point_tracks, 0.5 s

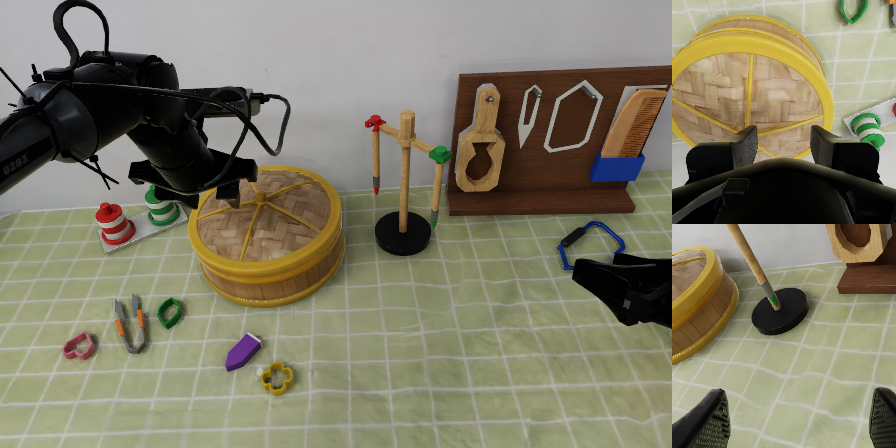R 271 44 480, -48 -25 84, 87 -6 48, 58. L -156 -34 613, 10 38 92, -99 1 10, 48. Camera 539, -7 -71 -70
0: (751.2, 318.0, 0.379)
1: (582.3, 272.3, 0.462)
2: (629.2, 264.3, 0.499)
10: (176.1, 148.6, 0.502)
11: (188.6, 198.1, 0.616)
12: (239.9, 197.2, 0.609)

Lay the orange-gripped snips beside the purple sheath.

0: (751.7, 317.9, 0.379)
1: (582.5, 272.2, 0.461)
2: (629.6, 264.1, 0.499)
10: (119.6, 191.7, 0.492)
11: (131.4, 247.5, 0.596)
12: (186.0, 235.6, 0.602)
